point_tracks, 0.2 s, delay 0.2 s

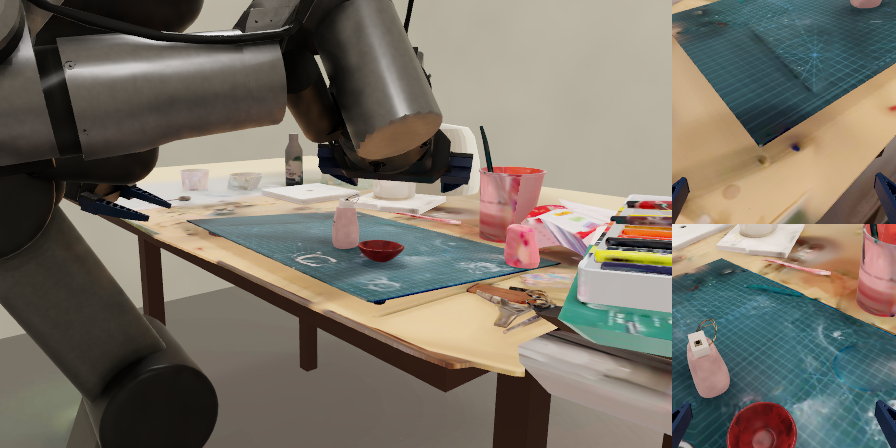R 74 -48 687, 17 23 96, 98 9 -19, 101. L -304 -22 958, 94 34 3, -5 22 -98, 101. Camera 222, 0 -98 -22
0: (390.3, 148.2, 0.572)
1: (348.3, 180.0, 0.699)
2: (449.9, 187.8, 0.675)
10: (83.7, 185.8, 0.954)
11: (138.8, 218.1, 0.899)
12: (164.9, 203.9, 1.017)

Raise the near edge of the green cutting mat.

0: (346.5, 174.5, 0.578)
1: (306.8, 186.0, 0.704)
2: (406.5, 193.3, 0.689)
